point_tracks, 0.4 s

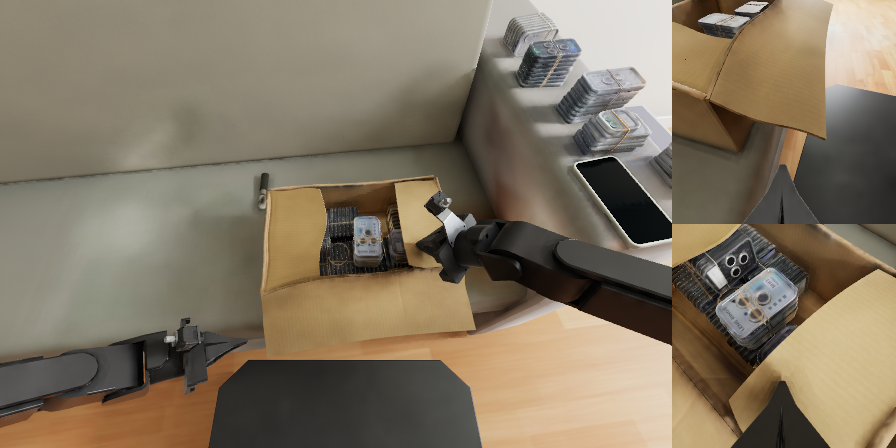R 159 41 553, -50 3 87, 65 -64 40, 0. L -165 205 517, 85 -4 53, 34 81 -48, 0. Base. Camera 644, 0 -51 -86
0: (482.0, 248.8, 0.449)
1: (419.2, 249.7, 0.549)
2: (425.0, 242.4, 0.557)
10: (160.3, 361.9, 0.453)
11: (241.7, 348.1, 0.512)
12: (239.6, 336.5, 0.522)
base: (0.000, 0.000, 0.000)

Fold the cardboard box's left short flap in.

0: (480.4, 249.1, 0.455)
1: (418.6, 249.3, 0.555)
2: (424.5, 242.2, 0.563)
10: (186.9, 361.7, 0.487)
11: (260.1, 348.9, 0.547)
12: (257.8, 338.1, 0.557)
